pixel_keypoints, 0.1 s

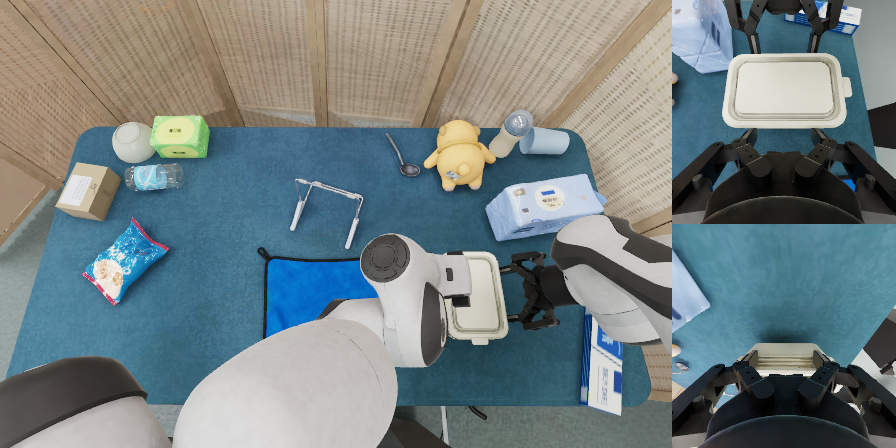R 349 147 752, -44 31 84, -1 94 -35, 85. L 211 147 753, 45 31 84, 0 94 -35, 85. Camera 849, 0 -35 -94

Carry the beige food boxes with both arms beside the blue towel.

R725590505665569503673644503 L599591500614644499608569499
